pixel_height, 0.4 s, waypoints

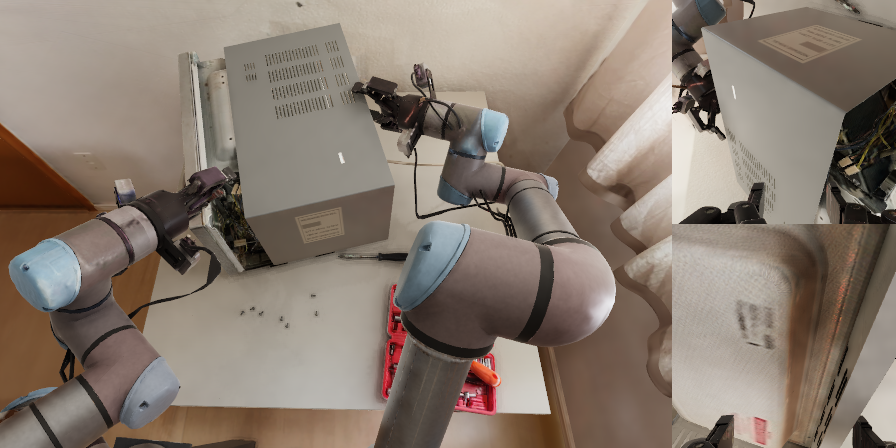R 28 659 647, -84 20 51, -27 -96 -7, 88. L -223 569 371, 44 50 75, -62 77 -14, 51. Camera 915, -3 89 45, 100 4 0

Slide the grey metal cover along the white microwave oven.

R361104240499500500499 L222183346500500500501
